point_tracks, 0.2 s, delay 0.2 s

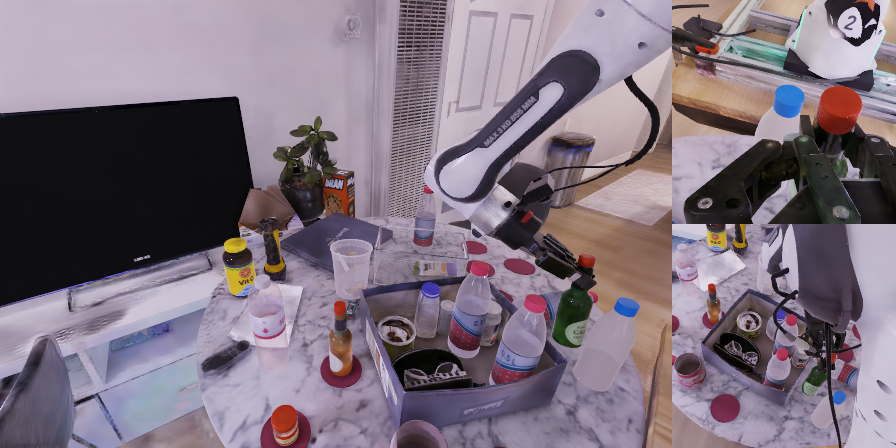R 446 97 578, 71 64 -29, -55 25 -80, 27. Camera 600, -2 -89 -46
0: (526.0, 235.0, 0.612)
1: (584.3, 273.5, 0.597)
2: (586.2, 283.8, 0.559)

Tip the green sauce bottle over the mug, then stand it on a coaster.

0: (523.9, 235.7, 0.530)
1: (593.8, 282.5, 0.502)
2: (598.8, 284.5, 0.484)
